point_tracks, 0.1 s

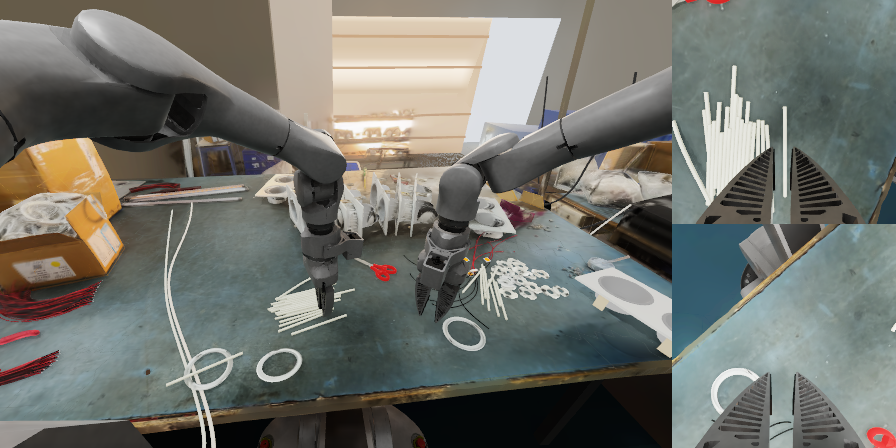R 226 213 652, -1 87 48, -83 -28 48, 29. L -30 214 689, 0 86 51, 40 47 -79, 21. Base. Camera 587, 0 -86 -50
0: (439.7, 273.3, 0.594)
1: (440.2, 317.1, 0.640)
2: (419.8, 308.1, 0.664)
10: (323.0, 271.7, 0.628)
11: (327.3, 314.0, 0.673)
12: (321.4, 302.4, 0.706)
base: (0.000, 0.000, 0.000)

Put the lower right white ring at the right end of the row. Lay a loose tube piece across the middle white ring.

0: (448.0, 271.5, 0.603)
1: (448.7, 314.4, 0.650)
2: (427.3, 305.6, 0.674)
10: (323.1, 271.8, 0.628)
11: (327.6, 314.4, 0.672)
12: (321.3, 302.3, 0.706)
